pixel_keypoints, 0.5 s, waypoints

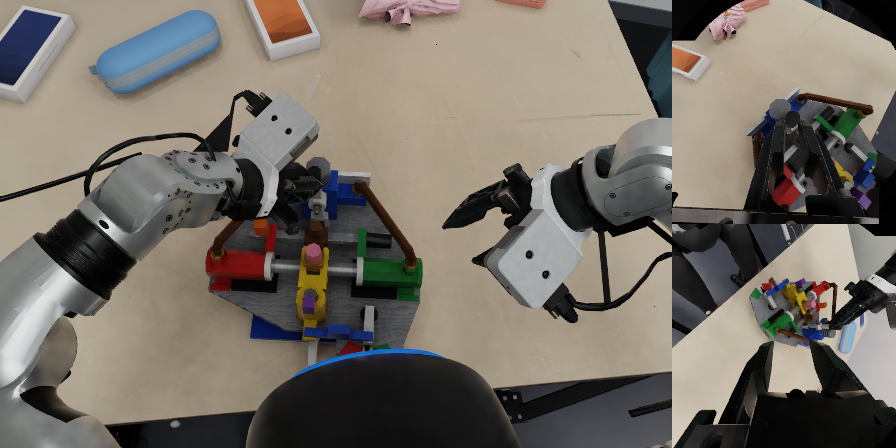R 121 15 510, -59 31 75, -66 -71 -22, 41. L -28 -46 603, 55 -10 83, 67 64 -37, 13. Camera 696, 0 -46 -89

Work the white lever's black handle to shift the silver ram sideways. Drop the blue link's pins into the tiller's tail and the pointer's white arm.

R790478516661591461631497462 L395443500479446504468429495
